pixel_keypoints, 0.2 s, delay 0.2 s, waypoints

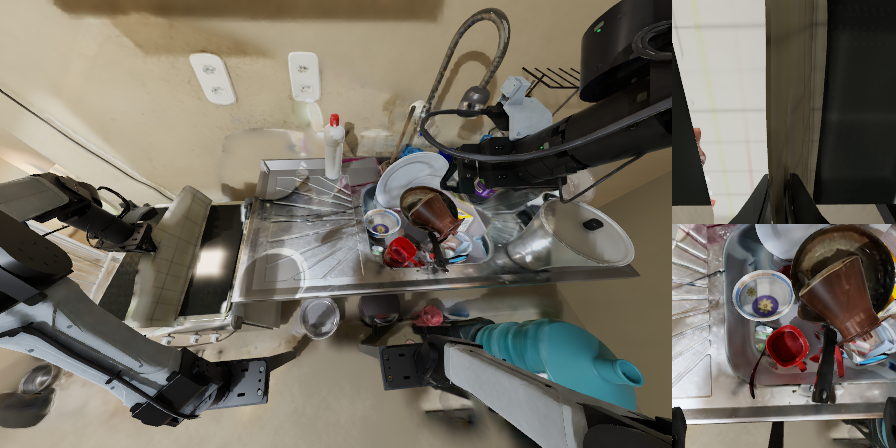R 239 -73 327, -7 7 99, 100 -4 8, 98. L -547 72 553, -2 52 85, 99 -9 8, 9. Camera 550, 3 -53 -85

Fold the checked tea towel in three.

R723389500 L270522560315548547308549551
